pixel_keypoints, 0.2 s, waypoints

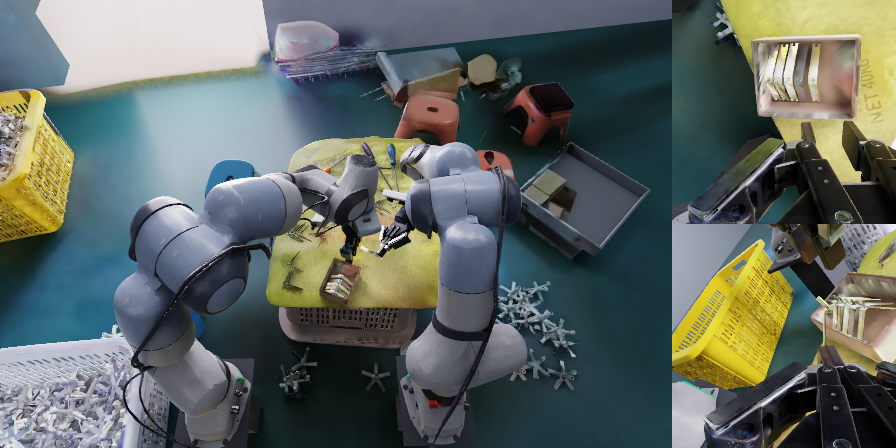R 140 88 1204, -62 77 -14, -46 -21 86, 2. L 45 95 1157, -6 71 70, 38 -63 67, 28. Camera 1188, 0 -52 -85

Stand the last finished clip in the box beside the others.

R562502523541542504539541497 L522508463527523481519547490
